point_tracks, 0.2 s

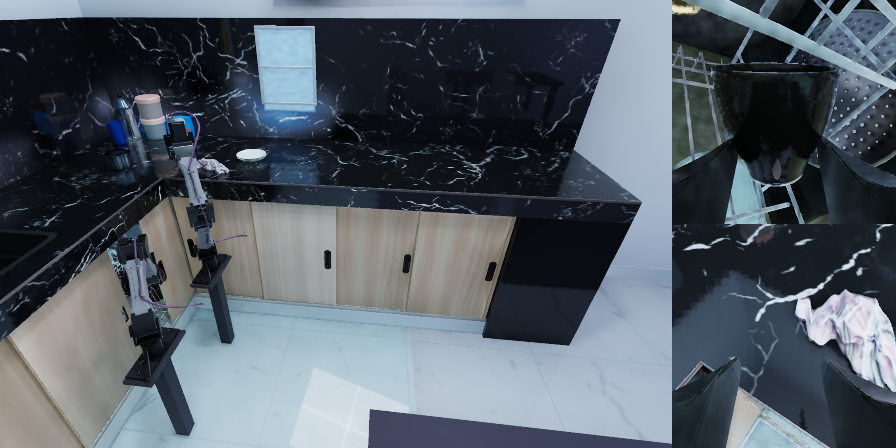R -658 -306 1517, -42 -29 86, 90 -23 37, 60. L -961 245 1481, -97 21 -15, 25 89 -38, 59. Camera 649, 0 -85 -52
0: (183.6, 156.0, 1.414)
1: (172.1, 153.9, 1.502)
2: (191.9, 151.0, 1.531)
10: (136.0, 275.9, 1.499)
11: (105.9, 291.7, 1.466)
12: (105.8, 273.7, 1.495)

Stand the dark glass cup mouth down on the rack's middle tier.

10: (134.5, 277.7, 1.501)
11: (104.6, 289.0, 1.478)
12: (104.5, 280.1, 1.493)
